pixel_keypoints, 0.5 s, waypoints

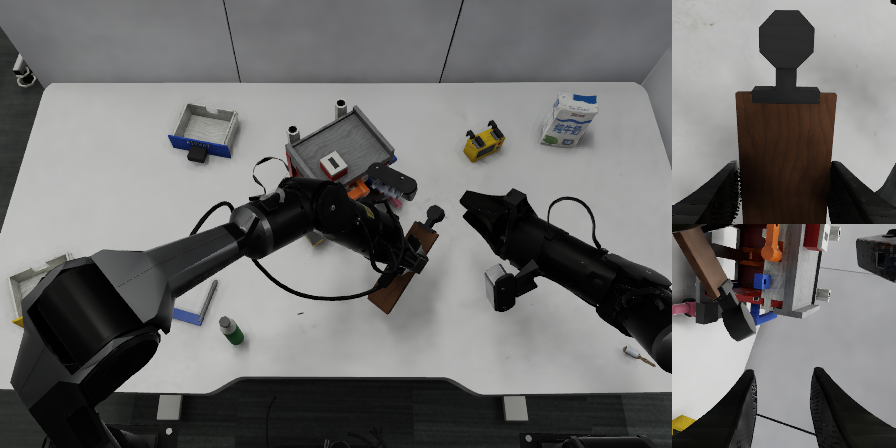R 183 -21 706, -64 -46 62, -31 -58 -75, 28. L 102 42 754, 59 30 75, 62 43 -66, 45. Camera 840, 0 -43 -90

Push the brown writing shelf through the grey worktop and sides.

R710577506640521514625502510 L525507500576549520566539481
